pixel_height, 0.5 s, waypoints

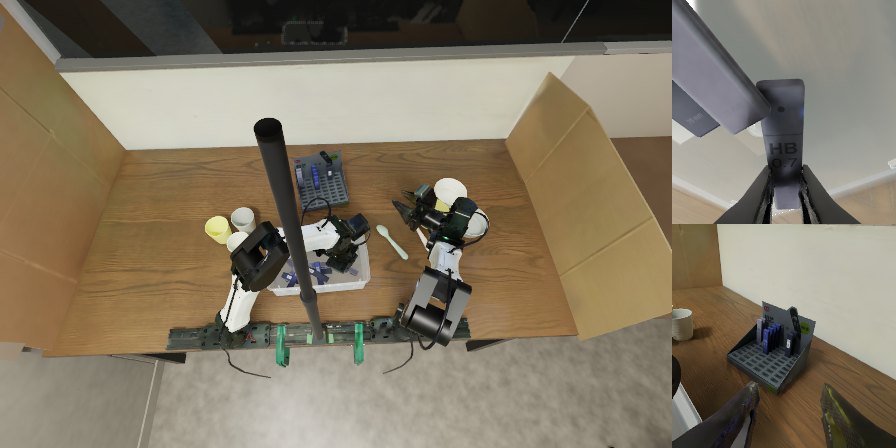R 187 772 508, -73 9 68, 67 -11 74, 39. L 34 989 376, 16 98 -9, 50 -1 86, 17. Camera 1007, 0 88 48, 100 0 0

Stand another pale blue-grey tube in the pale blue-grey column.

R400198235500500500501 L347266033500500500496
